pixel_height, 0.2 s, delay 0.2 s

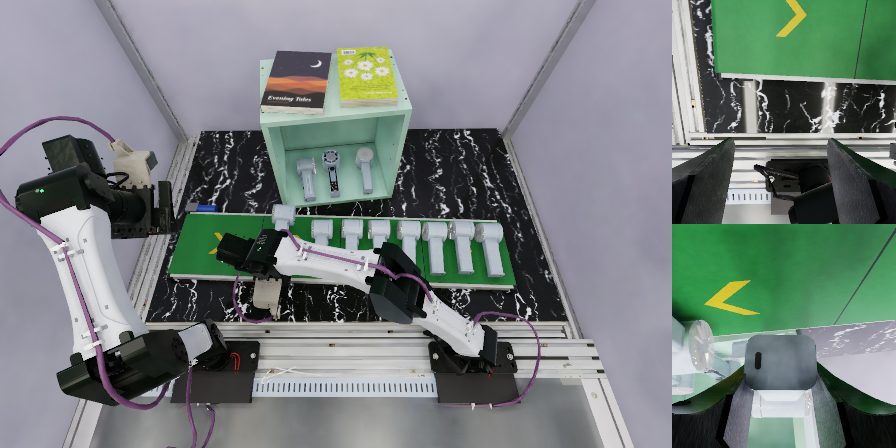R -160 755 372, -7 90 42, -99 -10 4, 37. L -372 575 325, 3 87 49, 100 -3 1, 63. Camera 853, -1 86 51, 100 1 0

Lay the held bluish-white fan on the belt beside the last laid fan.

R288253067501501488463 L158230275500501504501
